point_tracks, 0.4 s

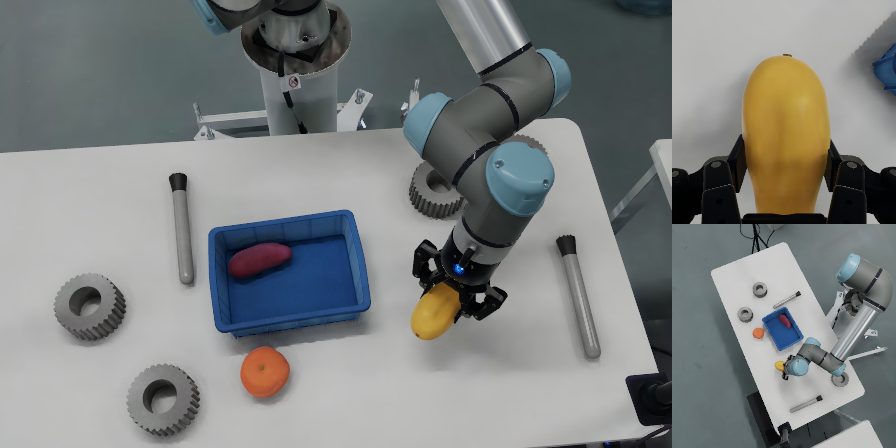R 161 122 919, -15 60 79, -79 -55 27, 55. Camera 966, 1 -45 -89
0: (467.7, 260.9, 0.825)
1: (463.0, 319.1, 0.909)
2: (421.8, 290.0, 0.929)

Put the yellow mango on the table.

0: (466.1, 265.2, 0.837)
1: (450.4, 314.3, 0.927)
2: (431.4, 300.8, 0.936)
